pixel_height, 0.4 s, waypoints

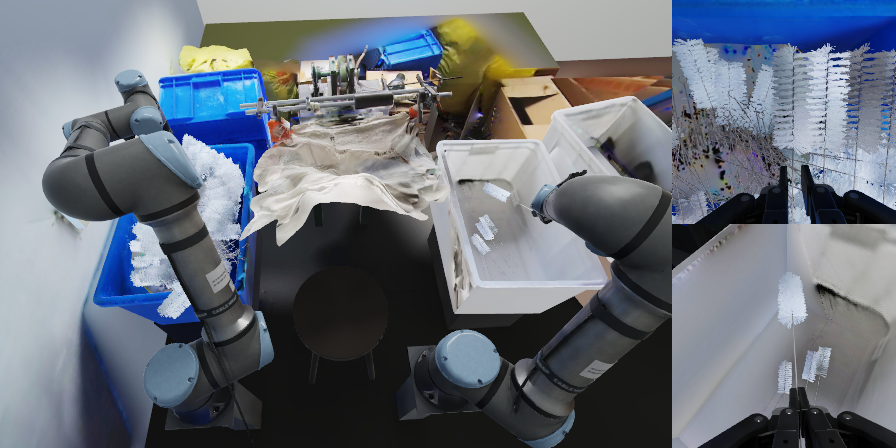R 624 944 665, -32 83 46, 82 0 58, 4. L -546 899 846, 0 100 0, -7 0 100, 15. Camera 994, -1 83 55, 100 1 0

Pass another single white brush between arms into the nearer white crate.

R532218019470500479496 L176165080500501500485
